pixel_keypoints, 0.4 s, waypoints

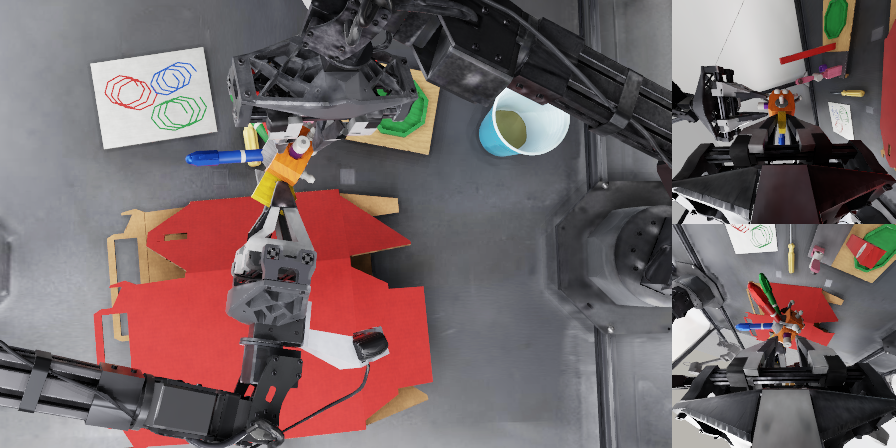R -34 -79 607, -30 39 87, 93 -9 36, 29. L -54 -27 631, 9 -96 26, -32 22 92, 12. Camera 867, 7 -6 -100

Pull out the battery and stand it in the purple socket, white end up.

R505264499438381497492377500 L431642500442463492447455509
